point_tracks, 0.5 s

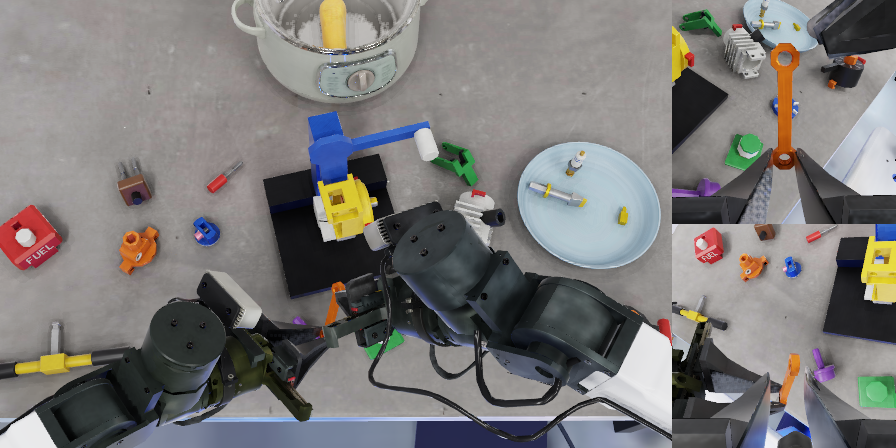R 16 69 657, -57 -1 82, 80 -24 55, 20. L -19 120 707, 77 -15 62, 61 48 -63, 14. Camera 878, 0 -41 -91
0: (438.7, 309.5, 0.558)
1: (336.0, 301.9, 0.646)
2: (368.1, 289.7, 0.668)
10: (217.2, 372.9, 0.633)
11: (328.1, 349.4, 0.696)
12: (308.6, 329.9, 0.718)

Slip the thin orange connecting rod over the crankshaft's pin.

0: (426.9, 306.3, 0.570)
1: (326.0, 297.8, 0.656)
2: (357.9, 286.0, 0.679)
10: (217.1, 372.7, 0.633)
11: (323.8, 345.0, 0.701)
12: (312.5, 333.7, 0.714)
